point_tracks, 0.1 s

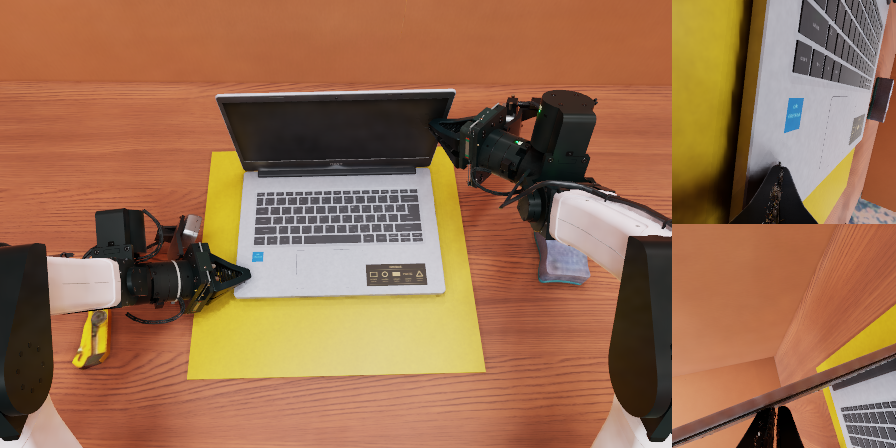R 148 -140 737, -69 -45 57, 16 67 72, 0. L -144 77 783, 81 -3 58, 47 -56 -69, 0. Camera 753, -1 -47 -88
0: (512.0, 158.3, 0.669)
1: (438.2, 121.7, 0.730)
2: (438.4, 132.9, 0.744)
10: (163.5, 282.1, 0.714)
11: (244.7, 271.2, 0.777)
12: (240.2, 277.6, 0.790)

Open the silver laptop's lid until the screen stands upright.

0: (512.5, 145.1, 0.665)
1: (437.9, 108.9, 0.725)
2: (438.0, 120.3, 0.739)
10: (167.4, 292.3, 0.726)
11: (245.0, 284.8, 0.796)
12: (239.7, 291.3, 0.808)
